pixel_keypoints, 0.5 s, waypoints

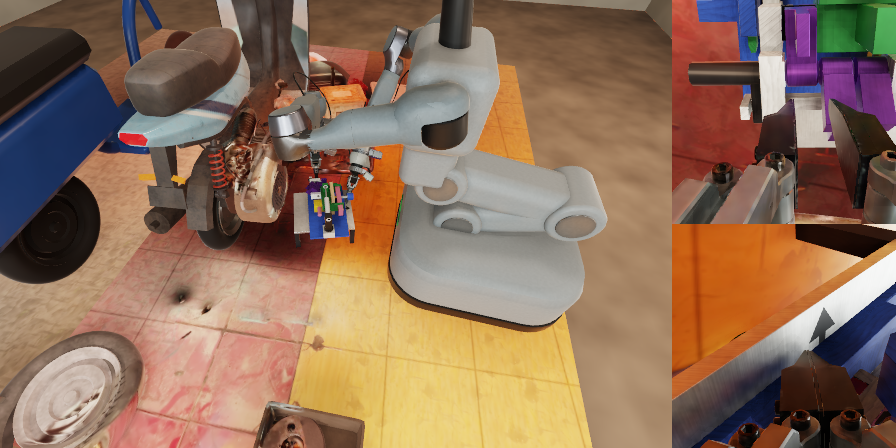R 45 -94 1410, -27 96 5, 7 7 -99, 0. L -79 -200 1344, 0 65 76, 10 76 -64, 18. Camera 1126, 0 -65 -76

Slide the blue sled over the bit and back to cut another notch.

R515424498507466498508466498 L479389501481431498480419503
